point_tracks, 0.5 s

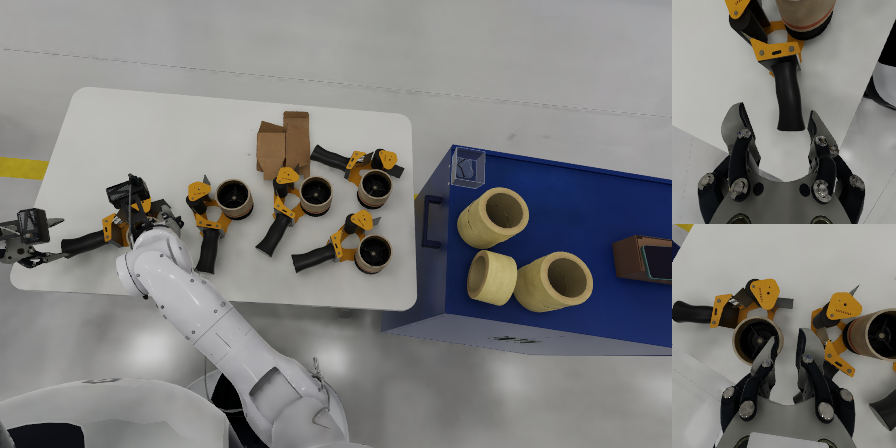R -395 -9 830, -38 -33 87, 89 -39 24, 25. L -617 36 832, 49 -5 87, 22 97 -7, 68. Camera 934, 8 -34 -94
0: (159.2, 239.3, 0.726)
1: (151.2, 223.8, 0.825)
2: (171.2, 216.0, 0.836)
10: (-5.6, 245.0, 0.728)
11: (66.5, 258.9, 0.829)
12: (60.0, 220.9, 0.835)

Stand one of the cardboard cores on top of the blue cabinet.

0: (151.4, 240.1, 0.729)
1: (144.7, 225.3, 0.828)
2: (164.1, 217.5, 0.838)
10: (-5.2, 244.8, 0.728)
11: (67.0, 258.5, 0.829)
12: (60.4, 220.7, 0.835)
